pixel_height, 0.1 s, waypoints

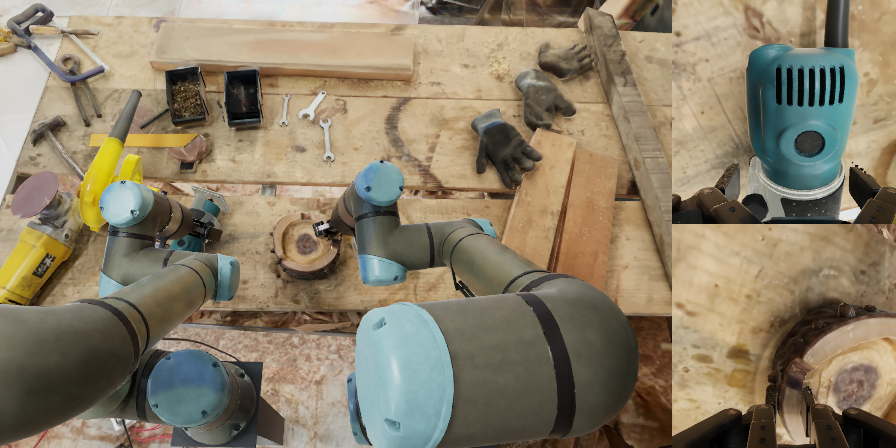R -3 939 461, -25 95 18, -92 -18 -35, 21. L -311 947 474, 8 94 33, -94 -3 33, 88. Camera 991, 0 89 46, 100 0 0

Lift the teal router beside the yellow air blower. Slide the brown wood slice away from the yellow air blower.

R335233052500500500479 L197230043514499496500
